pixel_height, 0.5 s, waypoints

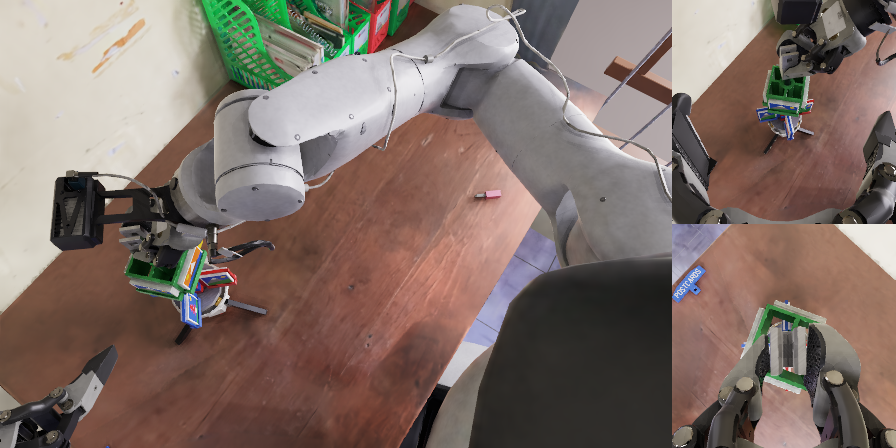R -240 524 178, -70 70 -10, -15 0 99, 26. L -255 400 42, 6 41 91, 100 -3 -5, 113. Camera 903, 0 93 36, 100 0 0

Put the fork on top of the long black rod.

R146246368500500500474 L043345504500500500501
